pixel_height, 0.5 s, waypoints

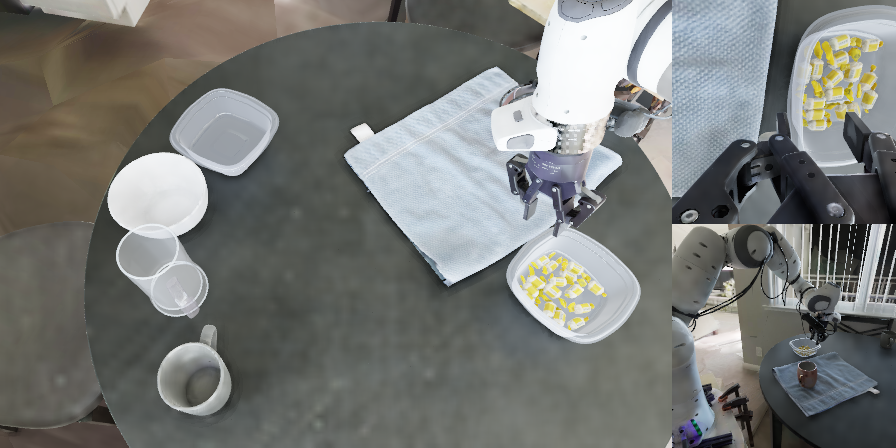R 314 643 338, 16 96 -23, 63 -28 -72, 46. Camera 763, 0 89 46, 100 1 0

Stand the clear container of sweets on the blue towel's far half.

R538223110503502499499
